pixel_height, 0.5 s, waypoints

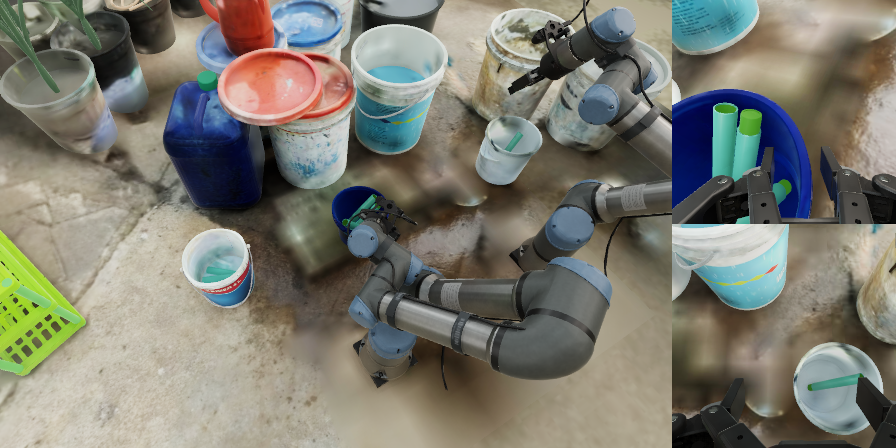R 529 814 964, -26 88 40, 86 1 51, 87. L 148 1106 696, 28 70 66, 82 18 -55, 39. Camera 1249, 0 85 52, 100 0 0

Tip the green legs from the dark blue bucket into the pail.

L384221133500500500461
